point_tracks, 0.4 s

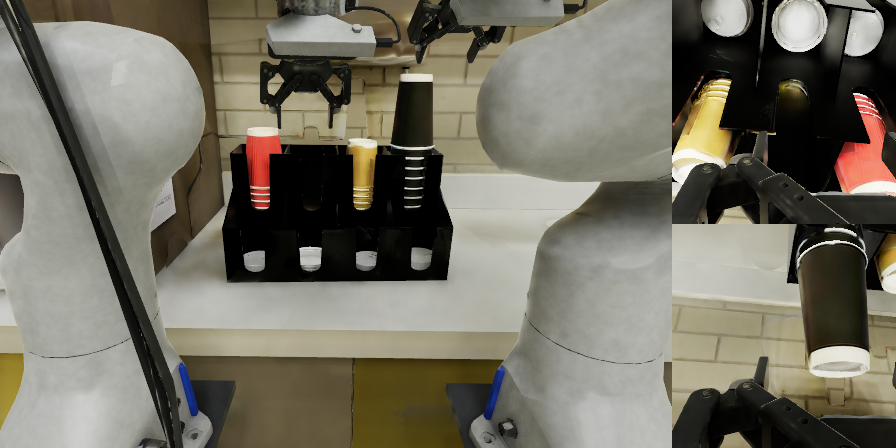R 185 -281 680, -8 41 91, -99 5 -11, 88. L -53 -168 680, -7 77 64, -99 4 -15, 82. Camera 354, 1 -94 -35
0: (471.0, -4.7, 0.571)
1: (473.3, 60.3, 0.686)
2: (413.1, 60.6, 0.674)
10: (306.3, 53.4, 0.603)
11: (274.7, 126.3, 0.672)
12: (334.4, 126.2, 0.688)

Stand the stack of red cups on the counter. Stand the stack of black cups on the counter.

0: (464.5, -1.5, 0.577)
1: (466.9, 61.4, 0.693)
2: (407.2, 60.9, 0.681)
10: (296.4, 47.3, 0.627)
11: (258.3, 114.1, 0.690)
12: (312.7, 113.6, 0.731)
